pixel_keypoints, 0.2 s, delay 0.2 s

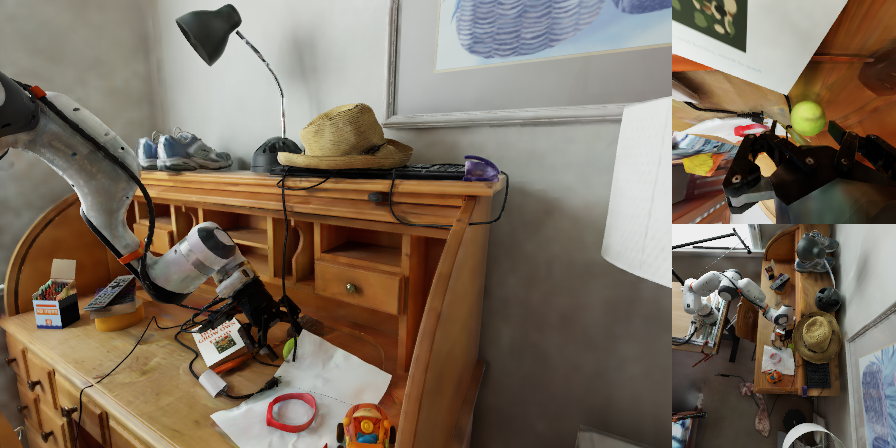R -101 277 738, 64 75 -15, 56 -32 76, 88. Camera 464, 0 -98 -20

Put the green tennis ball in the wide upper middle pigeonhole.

R428626509445711518474669510
